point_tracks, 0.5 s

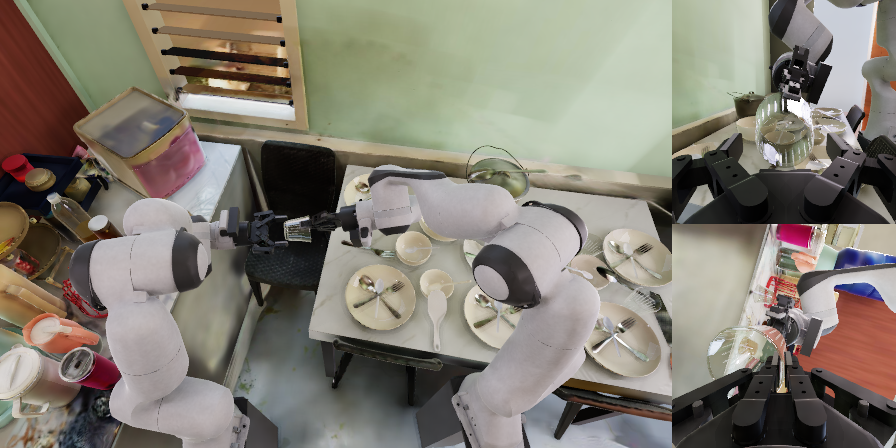R -88 2 1116, -98 14 15, -19 -30 -94, 5. L -153 21 1150, 100 -7 4, 8 82 -57, 85. Camera 1152, -1 -57 -82
0: (346.2, 218.9, 1.098)
1: (307.6, 226.1, 1.128)
2: (305.4, 223.6, 1.105)
10: (246.3, 233.7, 1.146)
11: (285.9, 245.5, 1.120)
12: (285.8, 217.1, 1.180)

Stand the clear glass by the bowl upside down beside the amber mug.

0: (346.2, 218.9, 1.099)
1: (307.3, 225.9, 1.126)
2: (305.6, 223.8, 1.107)
10: (252.1, 232.8, 1.146)
11: (291.8, 244.4, 1.121)
12: (291.3, 216.1, 1.181)
